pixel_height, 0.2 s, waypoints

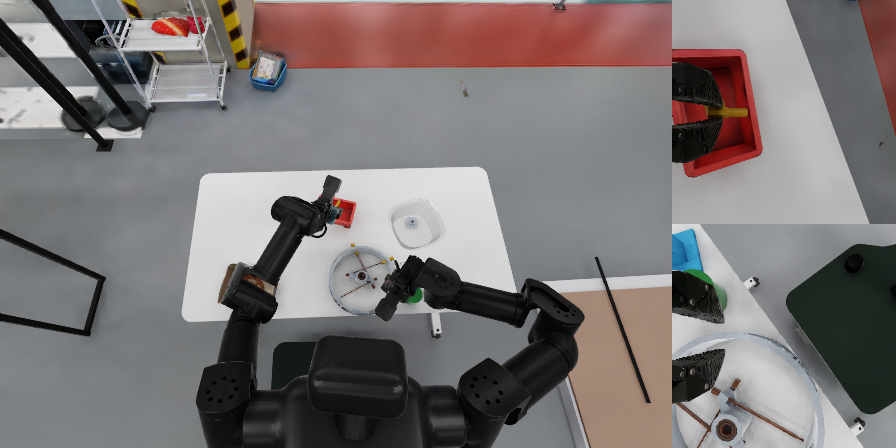R 207 1136 249, 0 100 -1, -82 0 57, 29. L 15 1144 572, 24 82 52, 91 -1 -41, 12. Camera 1227, 1 91 41, 100 -2 0

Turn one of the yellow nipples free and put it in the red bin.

R393295082500498500501 L335209075501501501488
